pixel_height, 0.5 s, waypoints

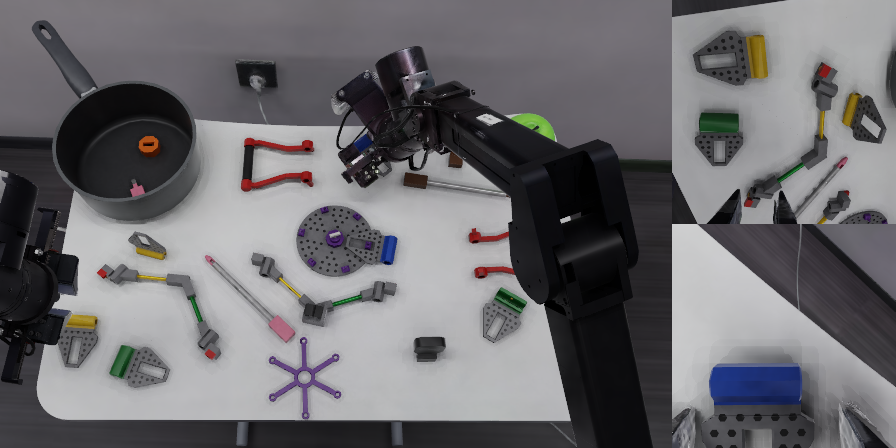R 70 828 503, -27 91 32, 75 -1 66, 71. L -285 687 222, 4 98 21, 14 -21 97, 15. Camera 841, 1 91 42, 100 -2 0

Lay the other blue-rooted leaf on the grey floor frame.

R374153013500500501459 L066302154500500500501
